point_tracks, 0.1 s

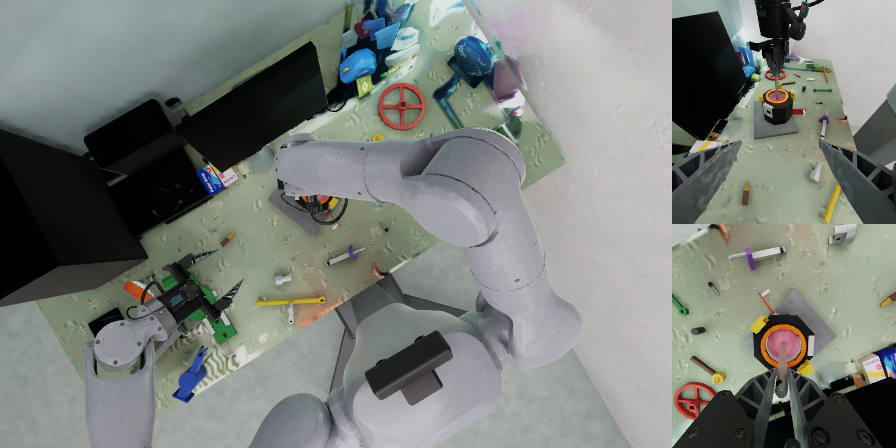R -50 -89 962, 0 4 100, -99 11 -1, 10. L -233 95 901, 61 -52 60, 67 74 -3, 81. Camera 1154, 0 -4 -100
0: (311.3, 177.5, 0.842)
1: (320.6, 184.6, 0.962)
2: (307.6, 186.0, 0.962)
10: (180.8, 303.6, 0.828)
11: (242.7, 285.6, 0.899)
12: (211.7, 250.6, 0.902)

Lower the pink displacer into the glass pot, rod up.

0: (311.1, 177.5, 0.846)
1: (318.3, 184.7, 0.966)
2: (309.7, 185.6, 0.966)
10: (180.8, 303.6, 0.828)
11: (242.8, 285.7, 0.899)
12: (211.6, 250.6, 0.902)
